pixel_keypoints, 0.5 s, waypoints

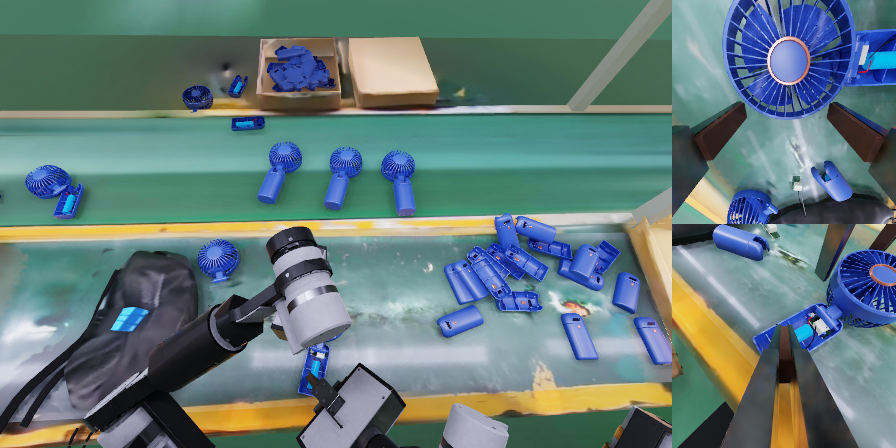R -41 281 552, -52 -6 85, 69 -62 37, 0. L -57 173 604, -2 51 86, -25 83 -49, 73. Camera 659, 2 -50 -87

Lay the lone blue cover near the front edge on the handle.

R515795434472739446480724447 L465592437462664444478587452
